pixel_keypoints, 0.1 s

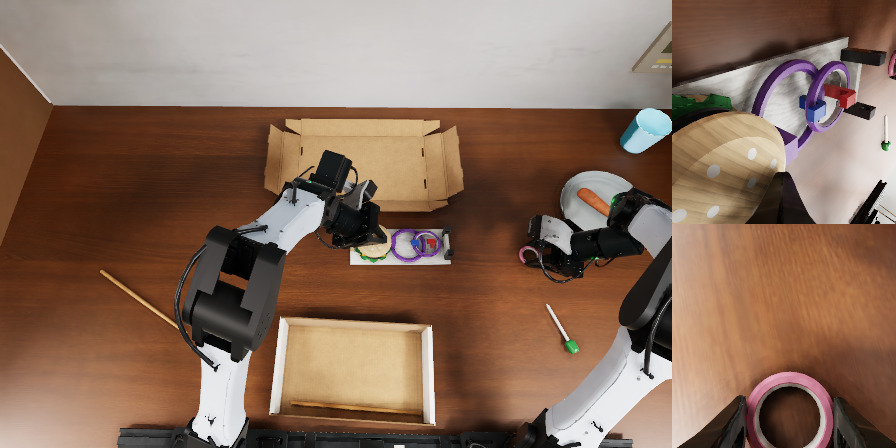R 411 63 907, -55 19 81, 28 -87 40, 43. L 93 29 879, 73 34 59, 68 -28 -68, 0. Camera 868, -1 -42 -91

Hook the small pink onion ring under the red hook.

R755531495695563498698527494 L500491508544520513536524512
